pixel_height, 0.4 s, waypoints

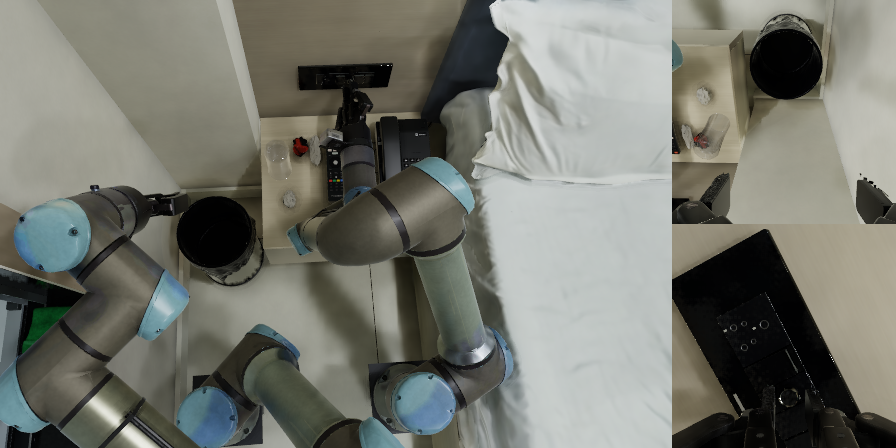R 74 1004 647, -7 3 100, 46 -88 6, 24. L -289 779 277, -1 89 46, -100 2 -6, 88. Camera 1194, 4 96 29, 100 -4 0

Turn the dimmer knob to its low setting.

R351088189500500500500
